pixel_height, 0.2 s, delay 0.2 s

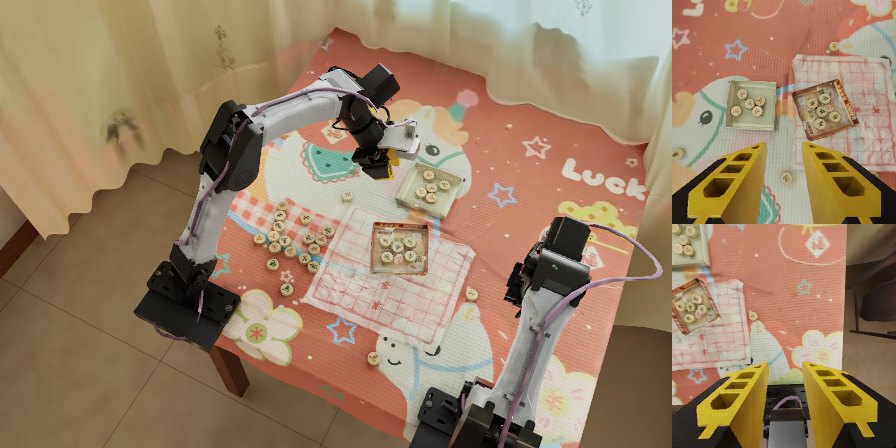R 339 997 453, 15 94 29, 89 0 -45, 34. L 116 1065 785, 51 83 -21, -37 -1 -93, 34. Camera 1223, 0 85 52, 100 0 0

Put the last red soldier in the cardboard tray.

R532299226500500500501 L389167163500500501499
